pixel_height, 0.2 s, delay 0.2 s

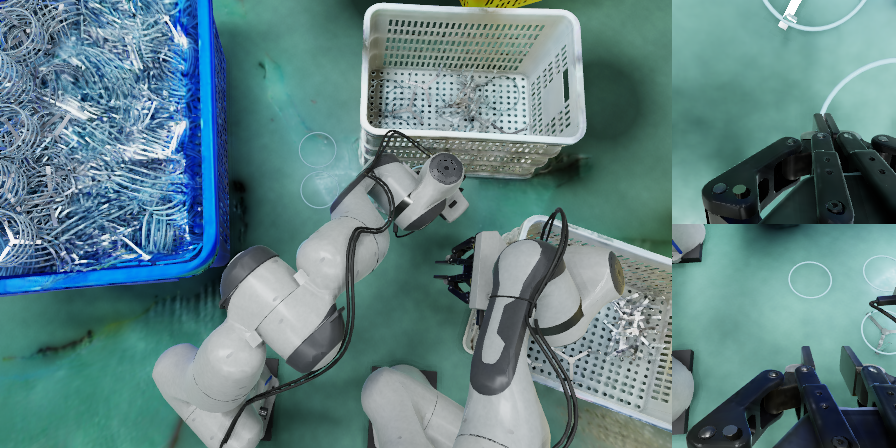R 200 1003 115, -64 76 10, 15 -1 99, 27. L 204 1239 323, 2 100 6, 8 -6 100, 3. Camera 1317, -2 98 21, 100 2 0

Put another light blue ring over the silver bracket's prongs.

R441270313500500500499 L394213104510499501497
